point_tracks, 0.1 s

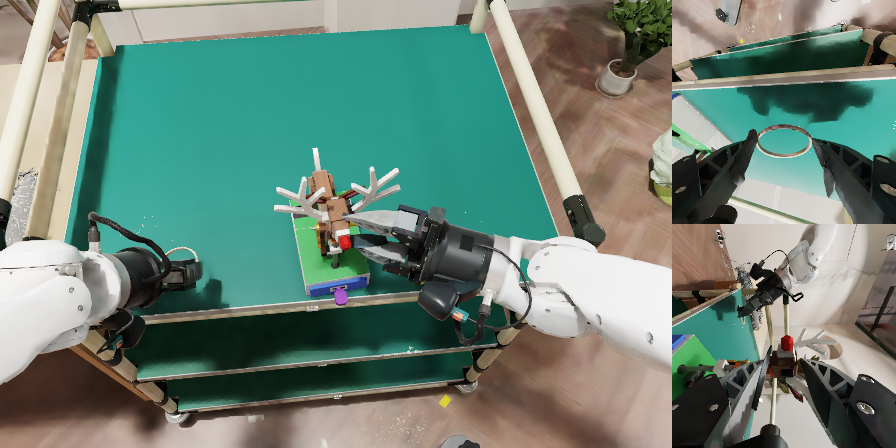R 17 8 644, -95 -26 15, 2 -54 -84, 43. L -234 62 765, 21 -4 98, -98 5 22, 64. Camera 746, 1 -51 -86
0: (447.1, 257.4, 0.627)
1: (349.0, 244.1, 0.671)
2: (351.3, 216.4, 0.618)
10: (124.2, 278.6, 0.648)
11: (148.5, 267.9, 0.774)
12: (201.1, 266.3, 0.756)

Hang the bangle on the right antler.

0: (447.1, 257.5, 0.627)
1: (349.0, 244.2, 0.671)
2: (351.3, 216.3, 0.618)
10: (111.2, 276.9, 0.628)
11: (161.3, 260.6, 0.748)
12: (186.9, 258.1, 0.733)
